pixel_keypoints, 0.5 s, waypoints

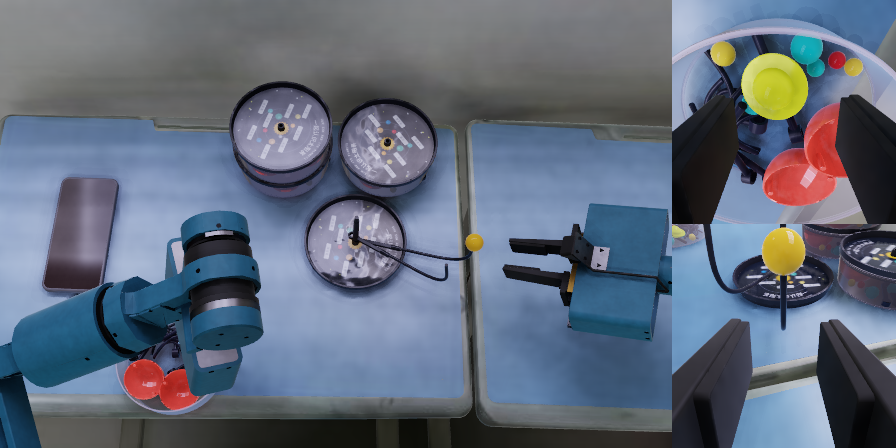R 211 41 975, -89 -9 45, 28 -88 39, 26. L -160 144 960, -20 45 87, 28 88 -39, 40. Camera 984, 0 -41 -91

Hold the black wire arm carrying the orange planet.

R747567522640573522647527519 L386579425401676438389604438
